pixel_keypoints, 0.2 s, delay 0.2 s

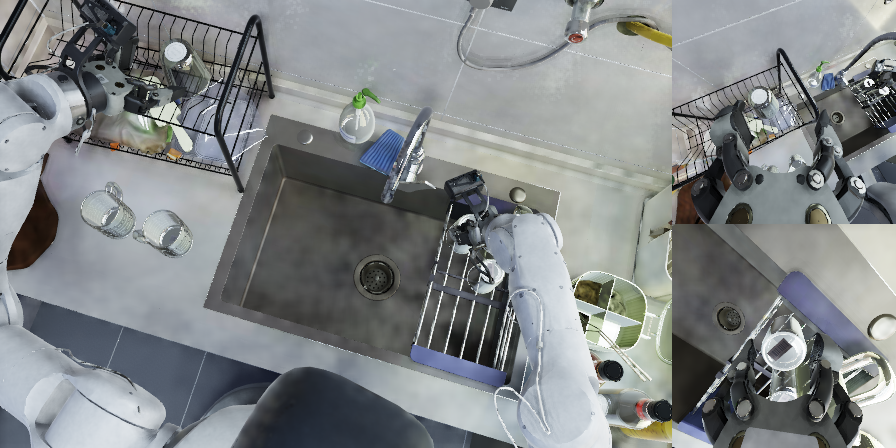R 276 3 1203, -17 -11 98, 92 -38 11, 77. L -264 -227 862, 55 -44 71, 75 64 -18, 88. Camera 1173, 0 -27 -96

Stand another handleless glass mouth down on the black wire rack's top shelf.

R657514500620510502643495498 L255307500350306499298240500
